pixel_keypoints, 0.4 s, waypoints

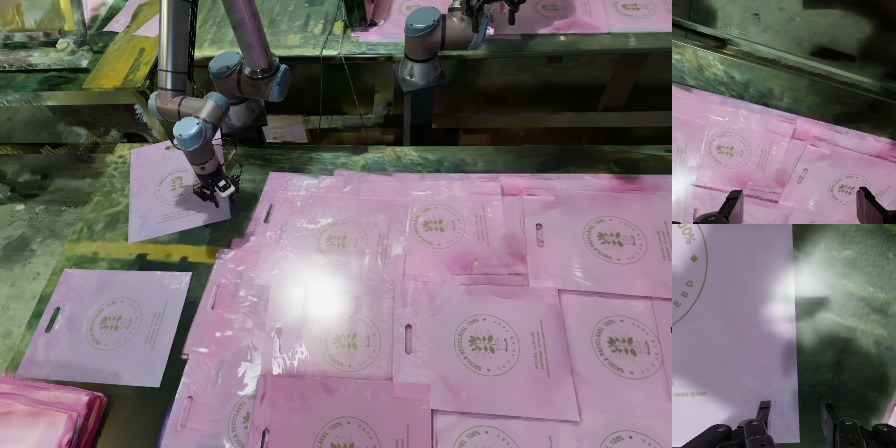R -342 -70 1456, 11 55 83, 98 -22 2, 44. L 393 -485 1177, 19 86 47, 98 -22 2, 87. Camera 1162, -11 -56 -82

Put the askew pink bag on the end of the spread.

R378431503379472503402464503
